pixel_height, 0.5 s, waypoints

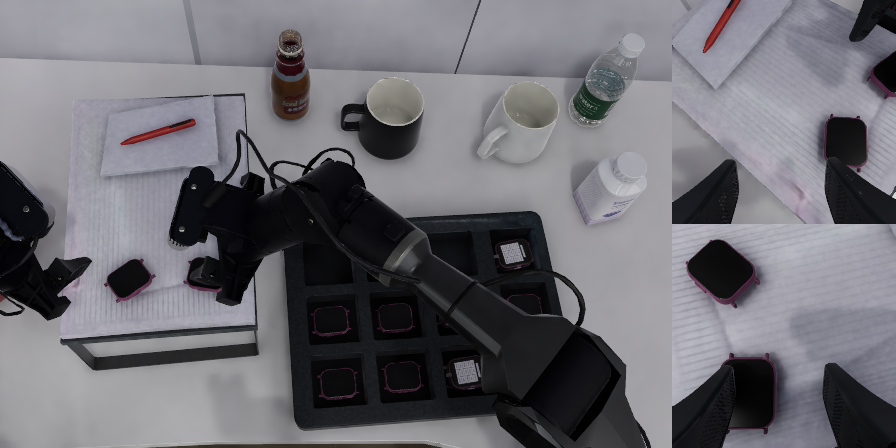R -102 760 306, -56 82 8, 15 0 99, 54. L -250 714 289, 36 79 49, 73 10 -68, 52. Camera 933, 5 91 41, 100 -6 0

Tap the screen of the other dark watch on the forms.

R235228217500502499501 L042253227505498504501
